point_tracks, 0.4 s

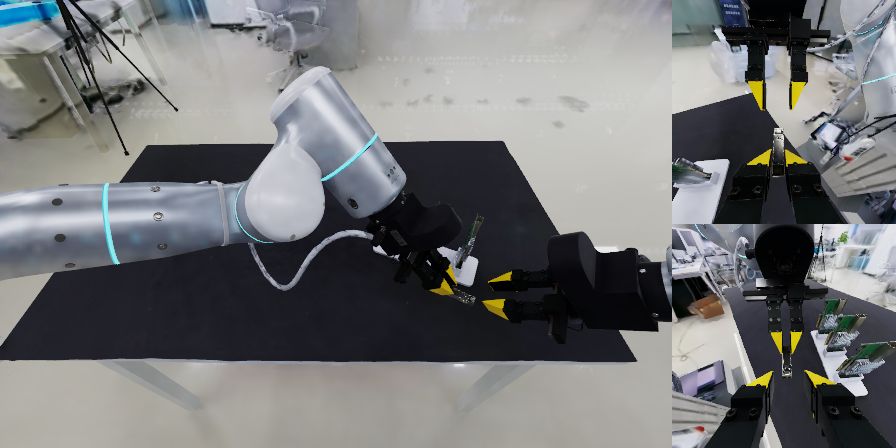R 242 109 461, -59 21 78, 51 -65 57, 33. L 179 100 506, 63 73 27, -51 65 -56, 13. Camera 590, -3 -66 -75
0: (597.6, 293.5, 0.368)
1: (493.4, 310.9, 0.446)
2: (501.0, 283.1, 0.476)
10: (403.1, 232.1, 0.473)
11: (441.4, 292.4, 0.496)
12: (447.7, 277.2, 0.515)

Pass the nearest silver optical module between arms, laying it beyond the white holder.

0: (574.9, 294.4, 0.383)
1: (478.1, 310.9, 0.461)
2: (486.1, 284.7, 0.491)
10: (403.5, 231.9, 0.472)
11: (442.9, 289.2, 0.500)
12: (446.8, 279.9, 0.511)
